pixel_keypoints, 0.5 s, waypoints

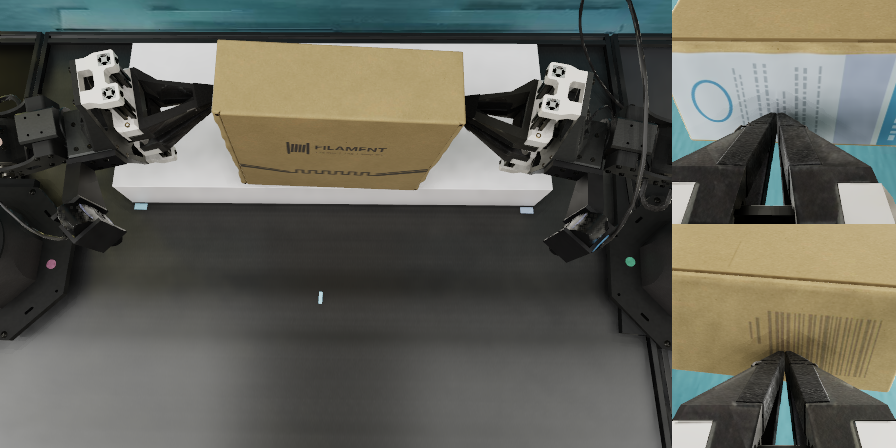R 121 -112 497, -96 -23 13, -8 -22 -97, 0. L -118 -120 482, 98 -21 4, 0 20 98, 0. Camera 671, -2 -27 -96

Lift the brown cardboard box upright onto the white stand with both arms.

R730314530607284517612267508 L277308548398281538393266540
